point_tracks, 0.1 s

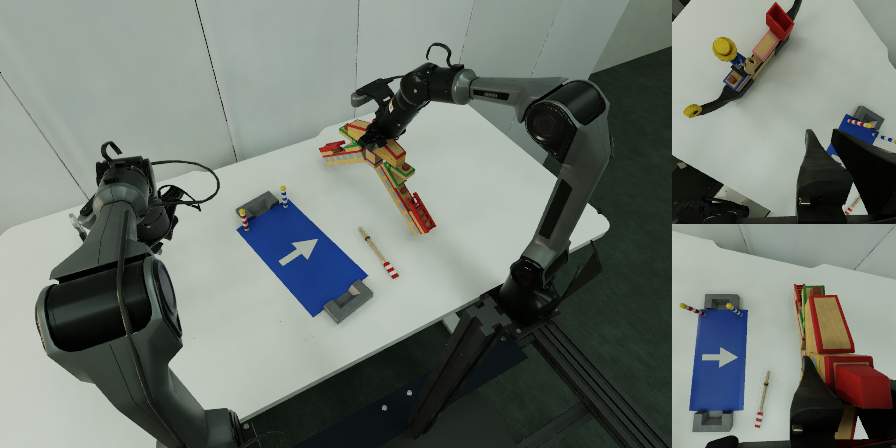R 93 -190 933, -28 29 92, 75 -52 40, 31. L -328 33 753, -18 43 89, 36 -81 46, 25. Camera 804, 0 -63 -78
0: (398.2, 113.6, 0.823)
1: (368.3, 146.6, 0.923)
2: (384.2, 136.8, 0.943)
10: (144.4, 212.7, 0.646)
11: (166.4, 231.9, 0.763)
12: (152.7, 252.1, 0.742)

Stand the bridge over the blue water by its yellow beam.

0: (399.1, 90.9, 0.775)
1: (370.1, 122.5, 0.881)
2: (376.7, 118.7, 0.889)
10: (144.4, 212.7, 0.647)
11: (166.4, 231.9, 0.763)
12: (152.5, 252.2, 0.742)
